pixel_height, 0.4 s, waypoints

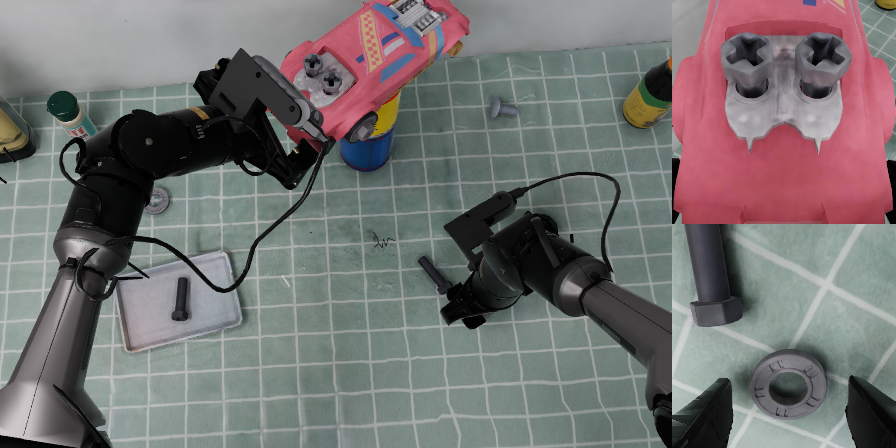R 190 930 210, 2 100 -2, 85 -1 52, 54. L -46 707 359, 58 64 50, 66 0 -75, 93. Camera 953, 0 95 32, 100 0 0

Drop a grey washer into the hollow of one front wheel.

R483303011502500501501 L292115247500501500490
